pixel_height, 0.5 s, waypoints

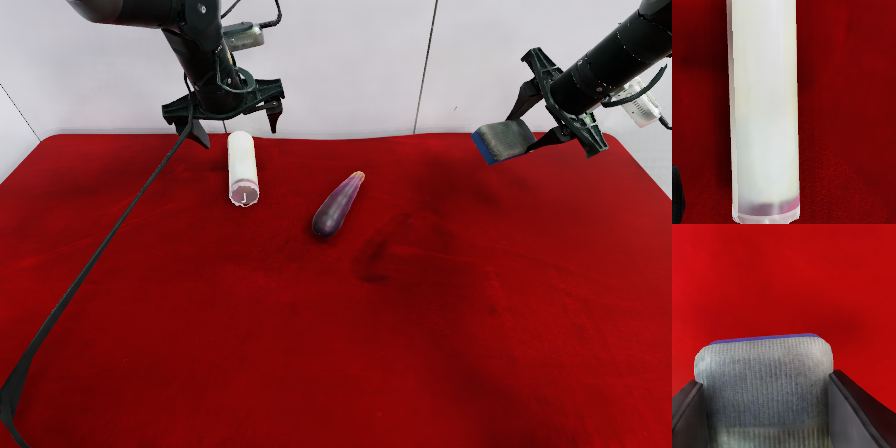R 285 309 475, -25 89 38, 42 45 -79, 47. L -152 319 492, 2 93 38, 97 -11 23, 98. Camera 441, 0 74 68, 100 0 0

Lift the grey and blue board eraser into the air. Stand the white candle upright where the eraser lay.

R525131132500500500456 L230136114499504508501
